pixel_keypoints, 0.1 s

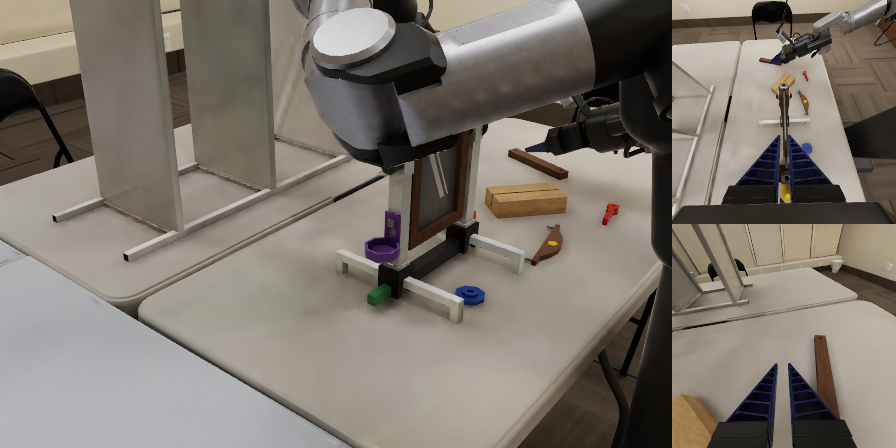R 413 -161 1571, -63 5 77, 74 -24 62, 17. L 140 -205 1088, 50 35 80, 74 31 -60, 13. Camera 640, 0 -89 -45

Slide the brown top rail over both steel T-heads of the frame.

R763387505711401512724396511 L560225500
